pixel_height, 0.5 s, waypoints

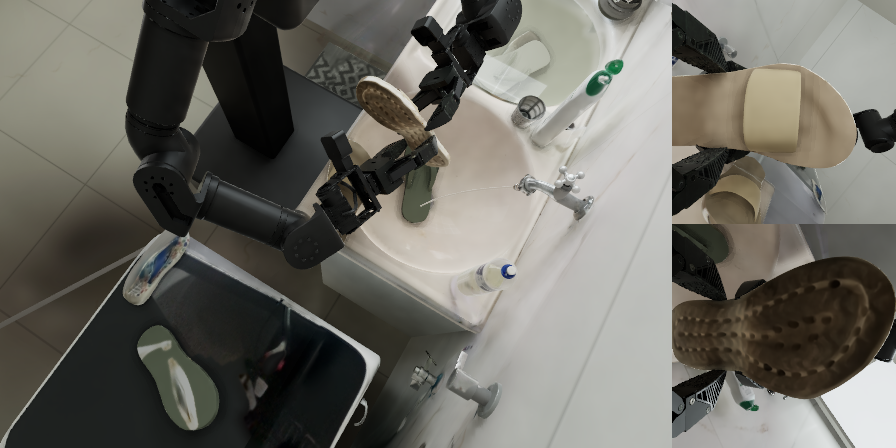R 193 852 419, 71 18 68, 51 -80 -31, 78. L 161 833 412, -52 -4 -85, -54 79 29, 79. Camera 996, 1 96 26, 100 -1 0

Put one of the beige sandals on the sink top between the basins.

R424137143500499500516 L410136163500501500486
